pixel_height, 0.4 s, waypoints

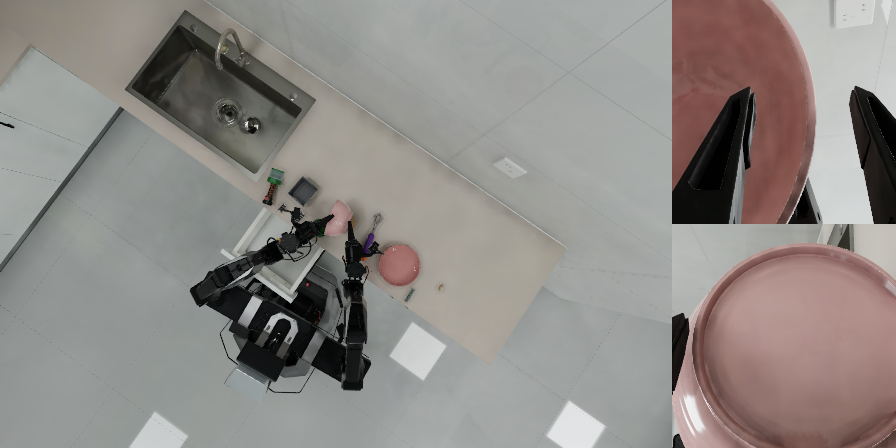R 53 1340 80, -10 2 99, 4 100 -2, 93. L -20 1276 105, 82 1 57, 10 -99 -12, 37. Camera 1478, 0 100 6, 100 0 0

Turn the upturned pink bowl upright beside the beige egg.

R350225138500500500460 L331217202501500501463
